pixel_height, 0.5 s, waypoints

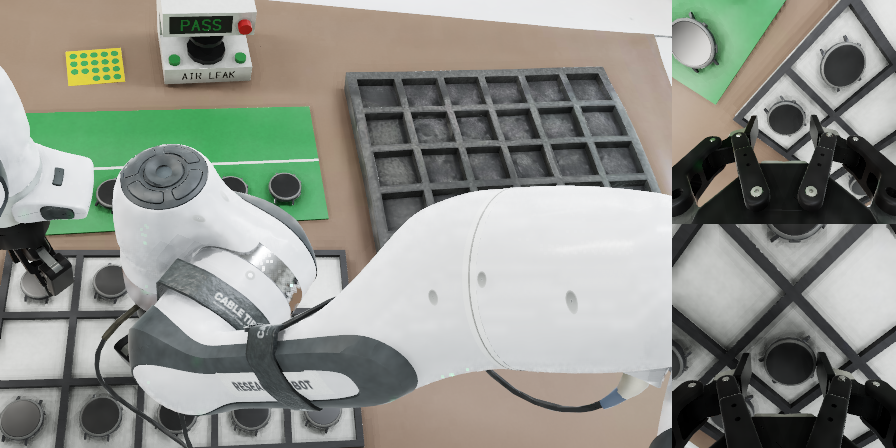R -70 827 318, -2 100 -3, 64 3 77, 60. L -240 815 396, 1 100 -2, 75 -2 -67, 60. Camera 858, 13 85 51, 99 -15 0

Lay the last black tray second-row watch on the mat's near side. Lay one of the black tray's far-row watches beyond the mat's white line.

R179344028503502498496 L040277031502498500499
